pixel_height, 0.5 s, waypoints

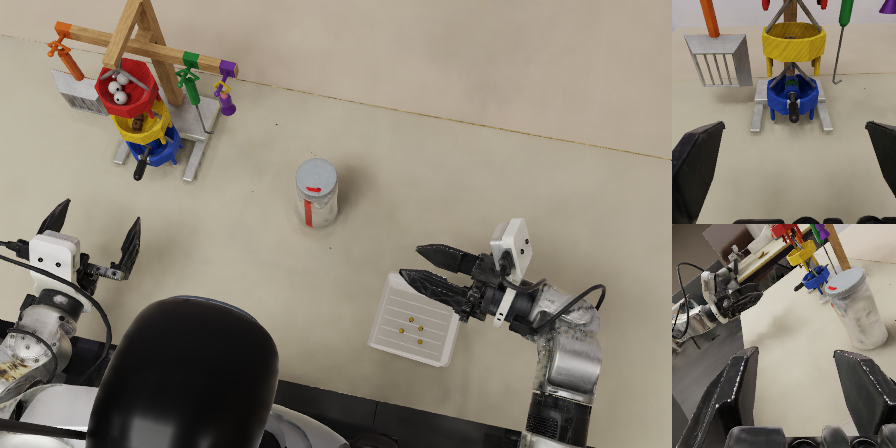R 89 841 266, -90 10 42, 41 54 74, 44. L -275 883 339, 25 17 95, 97 3 -25, 82. Camera 992, 0 94 35, 100 0 0

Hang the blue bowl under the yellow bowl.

R418265151500500500501 L095215133504500496500
